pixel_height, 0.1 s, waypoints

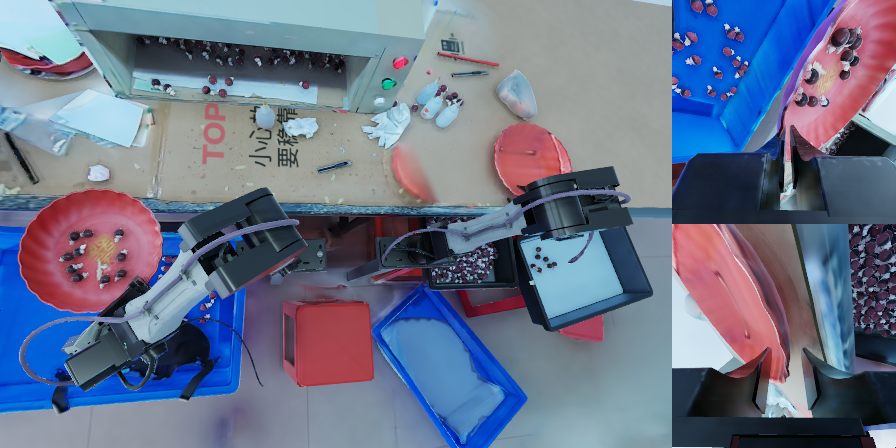R 666 791 304, 27 75 61, -30 67 -68, 37. L -264 767 48, -53 76 37, -54 -64 54, 5. Camera 827, 18 95 24, 98 -19 0

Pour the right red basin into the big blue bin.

R520195046502498499501 L119301030503470499495
